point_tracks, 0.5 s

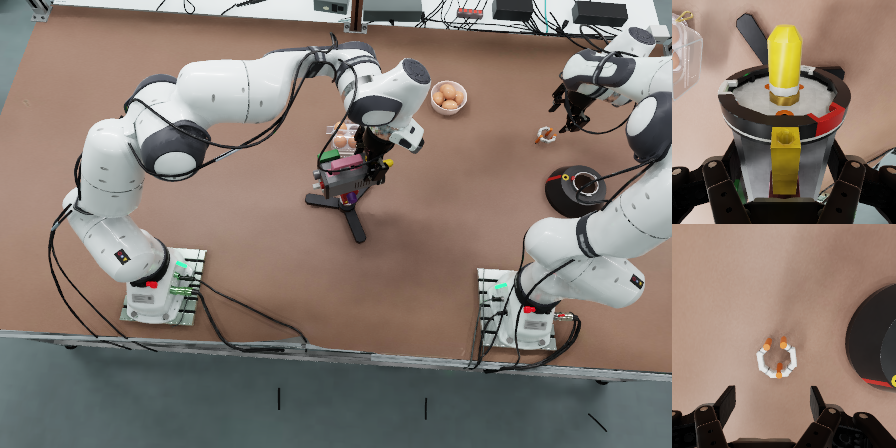R 691 -322 1370, -10 37 92, 23 91 -34, 76. L 69 -151 1176, -26 45 86, 32 88 -36, 75. Camera 1276, 1 -36 -93
0: (580.4, 96.7, 1.259)
1: (550.6, 108.6, 1.386)
2: (563.0, 134.1, 1.353)
10: (377.1, 140.6, 1.073)
11: (368.0, 182.7, 1.159)
12: (355.7, 153.3, 1.193)

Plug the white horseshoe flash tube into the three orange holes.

0: (576.4, 100.2, 1.275)
1: (548.4, 111.7, 1.403)
2: (564.6, 135.8, 1.372)
10: (378.9, 143.2, 1.095)
11: (367.0, 177.7, 1.189)
12: (360.1, 161.0, 1.207)
